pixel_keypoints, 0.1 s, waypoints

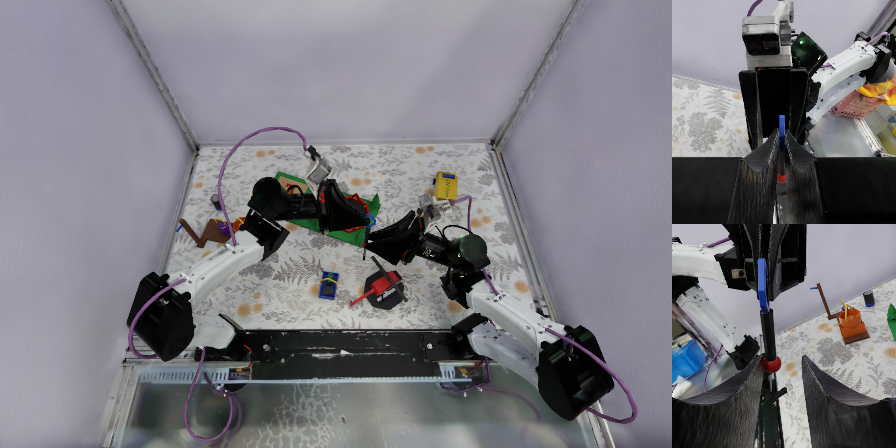R 82 36 747, -94 -34 -8, 13 -56 82, 34. L 59 -11 704, 98 -2 -18, -13 58 -80, 4. Camera 965, -2 -51 -86

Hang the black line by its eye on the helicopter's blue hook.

R584546492535533483536508490 L473492494527493496528486489
